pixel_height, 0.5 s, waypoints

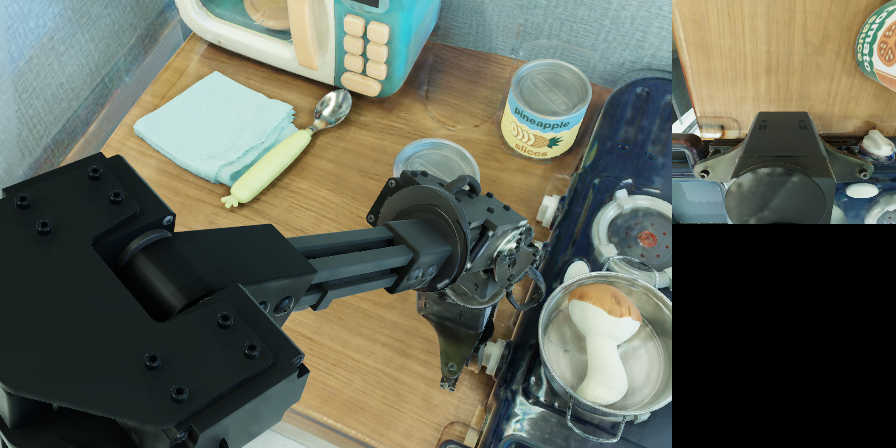R 98 565 247, 8 100 -2, 40 -1 92, 11. Camera 594, 0 85 53, 100 0 0

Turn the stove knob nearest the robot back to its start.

R473345029494501503515
